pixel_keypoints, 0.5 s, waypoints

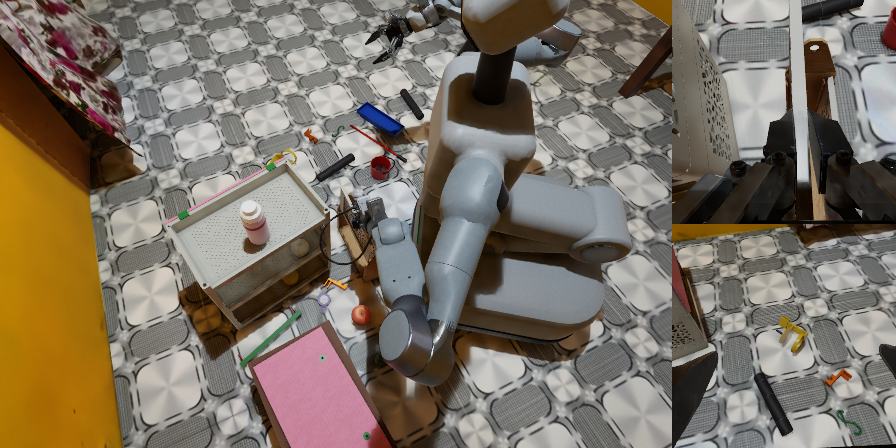R 113 -583 1297, -81 43 41, -22 -86 47, 101. L 65 -34 1246, -27 -22 94, 92 -33 19, 9. Camera 1366, 0 -50 -87

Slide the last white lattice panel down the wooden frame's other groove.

L531499507522485505517489507
